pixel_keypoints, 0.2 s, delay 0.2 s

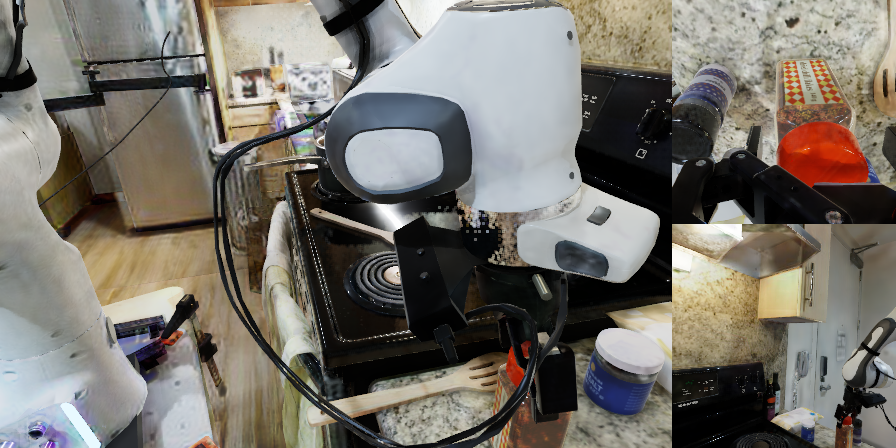R 192 156 407, 25 86 44, 4 -47 88, 88. Camera 394, -6 -89 -45

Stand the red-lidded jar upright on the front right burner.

R689607502722825489676686502
